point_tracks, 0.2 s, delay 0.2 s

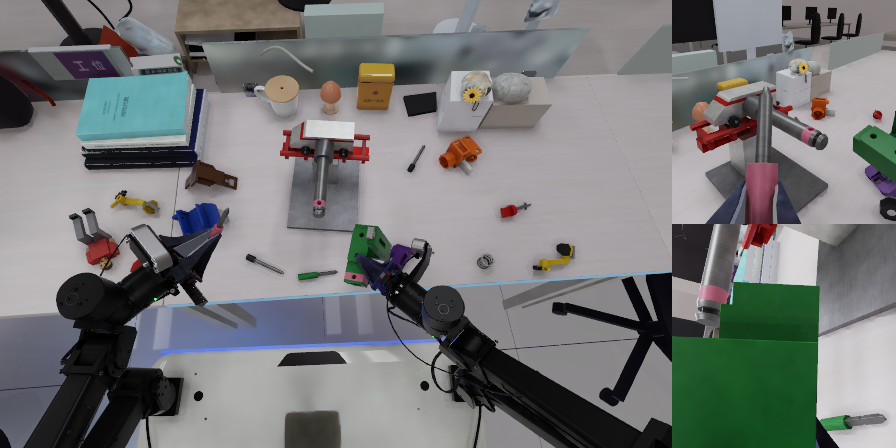R 56 74 688, -69 -55 47, 34 32 88, 43. L -207 20 581, 73 -62 27, 68 68 -28, 15. Camera 793, 1 -39 -92
0: (413.0, 300.9, 0.632)
1: (360.1, 257.7, 0.660)
2: (368.7, 264.9, 0.716)
10: (148.9, 283.9, 0.549)
11: (218.2, 243.0, 0.577)
12: (206.2, 228.7, 0.586)

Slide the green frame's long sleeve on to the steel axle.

0: (390.7, 301.2, 0.621)
1: (336.4, 261.9, 0.645)
2: (337.3, 264.5, 0.664)
10: (148.9, 283.9, 0.549)
11: (215.6, 239.9, 0.578)
12: (208.6, 231.6, 0.584)
